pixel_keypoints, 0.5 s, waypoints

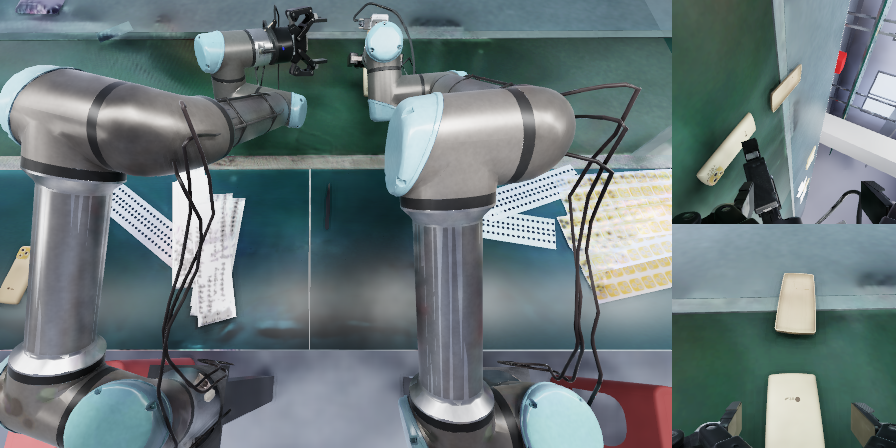R 109 -462 987, 4 -29 96, 100 4 -2, 88. L -27 -467 864, 79 -36 50, 2 -80 -60, 87. Camera 769, -1 -39 -92

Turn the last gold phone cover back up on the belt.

R541251495519261495556262495 L449234500489188497489263503
